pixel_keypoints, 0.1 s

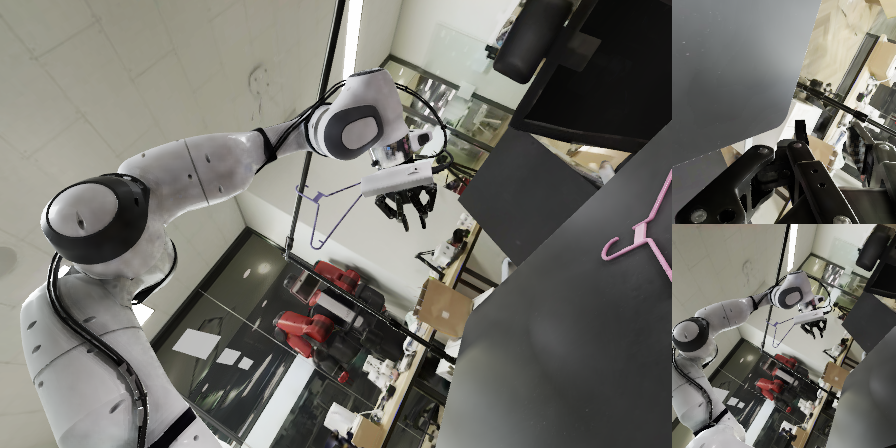R 182 0 755, 37 79 48, -90 18 40, 31. Camera 378, -85 -49 19

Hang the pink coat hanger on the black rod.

R574441470605503460582512464
